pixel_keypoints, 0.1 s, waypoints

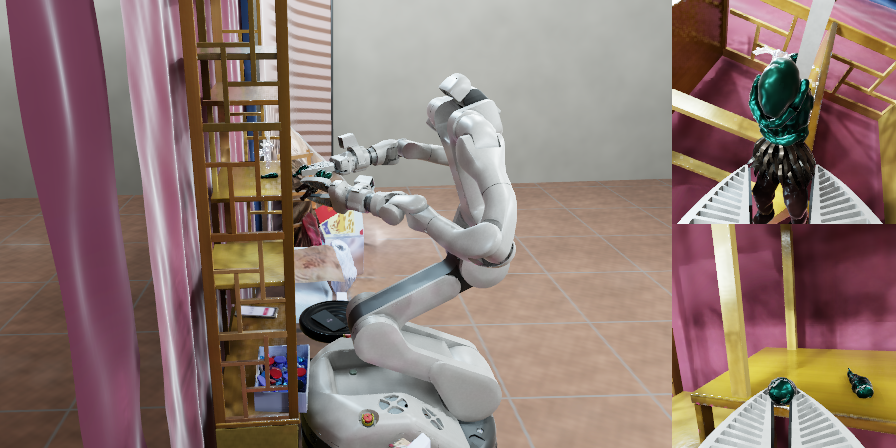R -108 -178 2019, -90 25 -36, -42 -26 87, 14. L -89 -112 1877, -78 -20 59, 25 77 59, 51. Camera 1172, 0 -94 -34

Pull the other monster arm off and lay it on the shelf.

R483413493451425497450423491 L502457500473454493471442506
